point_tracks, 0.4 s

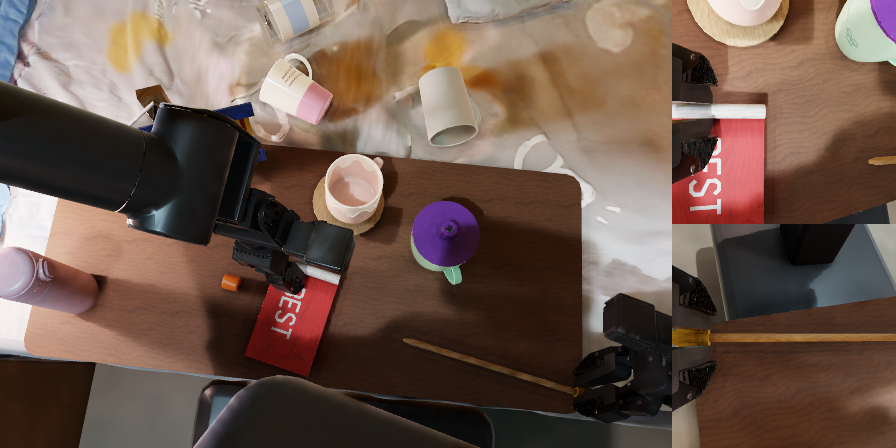R 341 232 778, -38 45 81, 27 -78 56, 15. L -50 62 823, 26 33 91, -31 92 -25, 14. Camera 925, 0 -26 -97
0: (655.8, 371.1, 0.682)
1: (582.5, 403.8, 0.769)
2: (583.1, 379.9, 0.788)
10: (271.5, 241.7, 0.715)
11: (297.8, 277.6, 0.819)
12: (305.3, 255.9, 0.827)

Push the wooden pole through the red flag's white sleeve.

0: (656.0, 371.0, 0.682)
1: (582.8, 398.5, 0.773)
2: (583.1, 384.7, 0.784)
10: (283.3, 266.8, 0.703)
11: (310.3, 294.6, 0.810)
12: (314.6, 281.4, 0.815)
